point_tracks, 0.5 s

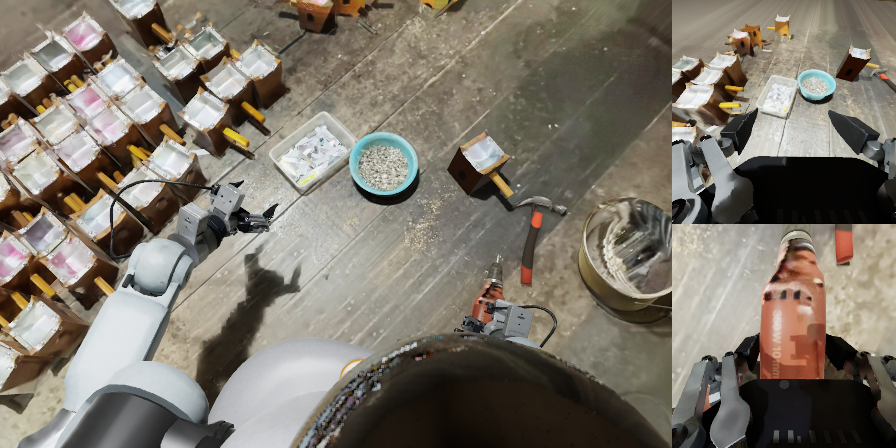R 364 239 1144, 11 -5 99, 96 25 -9, 73. L -166 -68 1022, 45 -48 76, 84 52 -17, 92. Camera 1236, 0 -31 -95
0: (496.0, 335.9, 1.025)
1: (465.6, 316.5, 1.148)
2: (503.5, 326.9, 1.140)
10: (225.7, 218.6, 0.931)
11: (281.0, 206.1, 1.012)
12: (239.4, 180.0, 1.031)

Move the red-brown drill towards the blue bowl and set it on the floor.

0: (474.6, 316.5, 1.051)
1: (454.1, 301.9, 1.172)
2: (475.0, 306.6, 1.169)
